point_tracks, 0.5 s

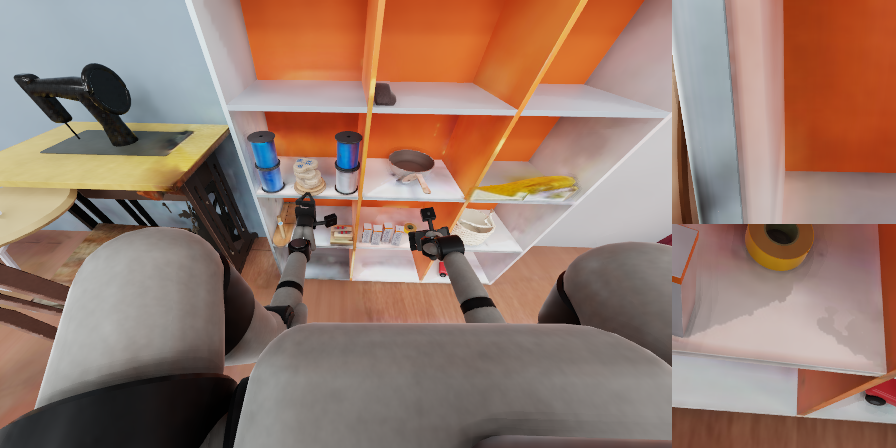R 336 48 803, 14 -6 99, 98 -16 -15, 89. L -103 -81 799, 3 -74 67, -1 67 74, 74. Base. Camera 489, 1 -70 -72
0: (434.7, 241.2, 0.684)
1: (409.8, 238.9, 0.811)
2: (439.6, 234.5, 0.795)
10: (304.6, 226.3, 0.719)
11: (309.7, 211.3, 0.834)
12: (307.6, 192.7, 0.764)
base: (0.000, 0.000, 0.000)

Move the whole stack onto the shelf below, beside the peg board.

0: (434.7, 241.2, 0.684)
1: (409.8, 238.9, 0.811)
2: (439.5, 234.5, 0.795)
10: (303.7, 228.1, 0.706)
11: (308.8, 211.8, 0.817)
12: (307.1, 195.7, 0.758)
